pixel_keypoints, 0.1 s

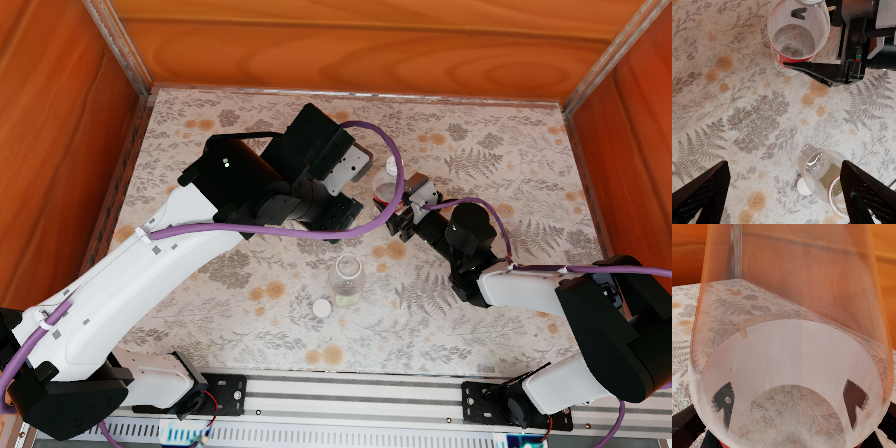R 109 -63 742, -63 -63 45, 75 -64 16, 68. L -3 -27 583, 34 4 94, 75 59 -30, 65. Camera 779, 2 -43 -90

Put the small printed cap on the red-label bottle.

R602501506542463502570429510 L451473467511509469465464477
